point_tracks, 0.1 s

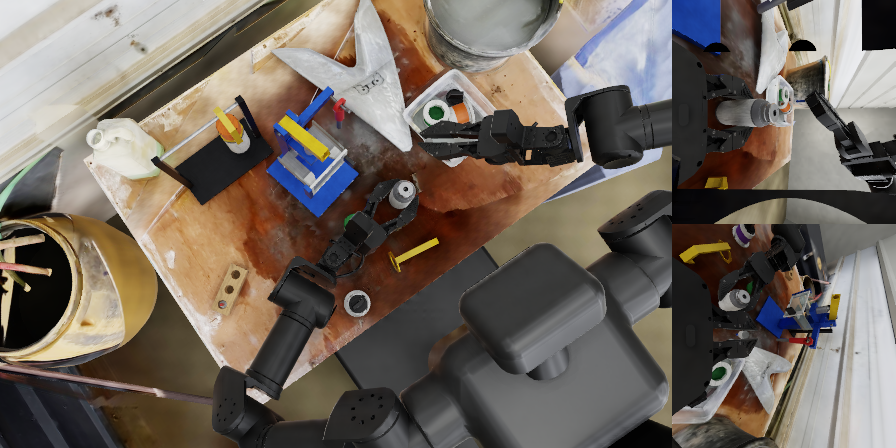R 186 -170 1071, -80 -9 59, 20 -97 12, 16. L 155 -72 1184, 64 -65 41, 74 67 -9, 50. Camera 1210, 0 -12 -99
0: (484.1, 140.4, 1.000)
1: (425.6, 148.9, 1.069)
2: (428.7, 132.1, 1.073)
10: (372.1, 226.7, 1.135)
11: (416.2, 202.3, 1.181)
12: (393.0, 181.8, 1.187)

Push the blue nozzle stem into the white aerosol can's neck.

0: (479.2, 151.6, 0.996)
1: (421.3, 156.0, 1.065)
2: (423.0, 146.6, 1.068)
10: (372.2, 226.8, 1.135)
11: (409.2, 196.2, 1.183)
12: (400.0, 188.0, 1.186)
